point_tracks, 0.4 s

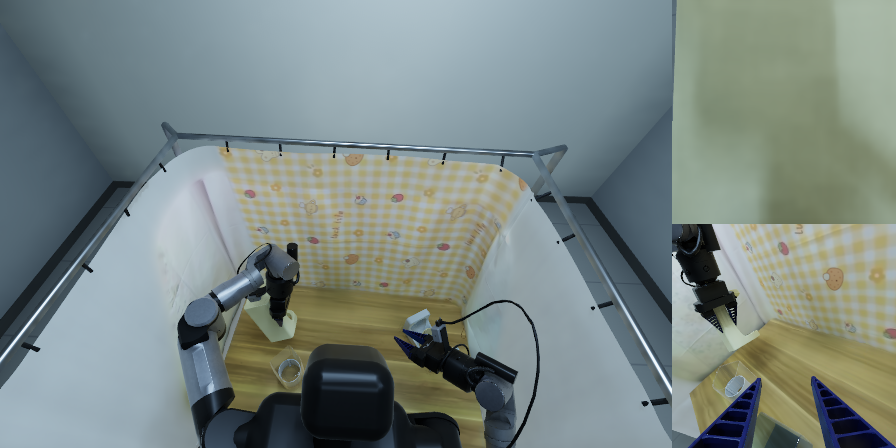R 207 352 953, -71 -31 63, 70 -21 68, 47. L -195 343 1084, -11 82 57, 7 -56 82, 46. Camera 1278, 1 -66 -75
0: (436.0, 357.3, 0.877)
1: (395.2, 339.9, 0.930)
2: (407.0, 330.1, 0.976)
10: (282.4, 296.5, 1.016)
11: (284.0, 311.8, 1.111)
12: (279.9, 326.9, 1.057)

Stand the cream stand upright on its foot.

0: (434.5, 363.4, 0.889)
1: (392.1, 353.3, 0.920)
2: (400.0, 340.1, 0.973)
10: (283.9, 291.5, 0.995)
11: (291.7, 313.0, 1.072)
12: (288.6, 322.9, 1.032)
